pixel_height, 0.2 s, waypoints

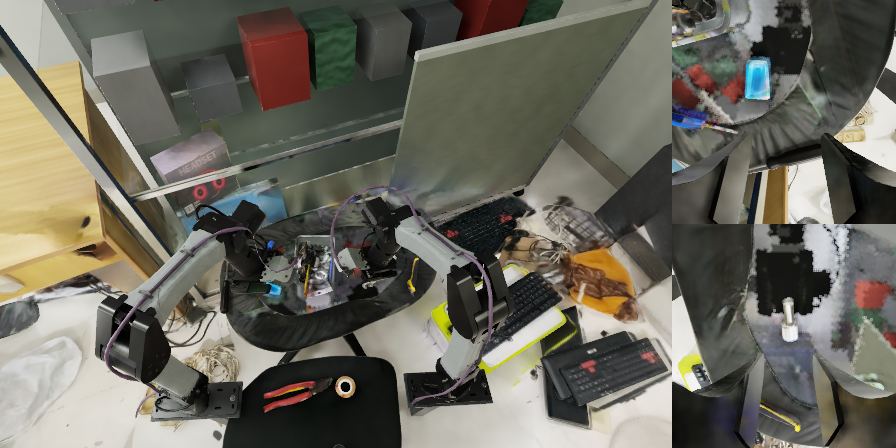R 117 902 442, -32 94 -12, -38 -1 93, 40. L -188 845 386, 36 93 -7, -22 1 -98, 56. Camera 1383, 1 83 56, 100 -1 0

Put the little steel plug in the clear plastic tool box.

R373276478496496502499 L257284538499500501499
